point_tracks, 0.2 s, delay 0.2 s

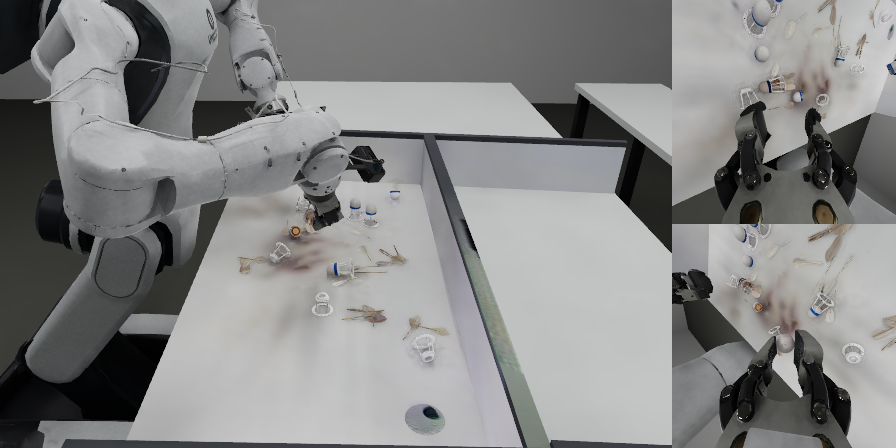R -22 -14 1092, 5 42 90, 46 79 -40, 23. L -91 -115 1344, 37 93 -4, 0 -4 -100, 52. Camera 653, 0 -88 -48
0: (319.4, 186.2, 0.984)
1: (319.2, 207.7, 1.101)
2: (329.4, 225.5, 1.084)
10: (278.4, 127.8, 1.349)
11: (295.9, 172.8, 1.308)
12: (298.1, 176.8, 1.380)

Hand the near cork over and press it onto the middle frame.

0: (305.8, 210.8, 0.954)
1: (317.4, 238.9, 1.062)
2: (323.4, 246.3, 1.053)
10: (284.7, 130.0, 1.353)
11: (297.5, 179.6, 1.330)
12: (296.7, 179.2, 1.403)
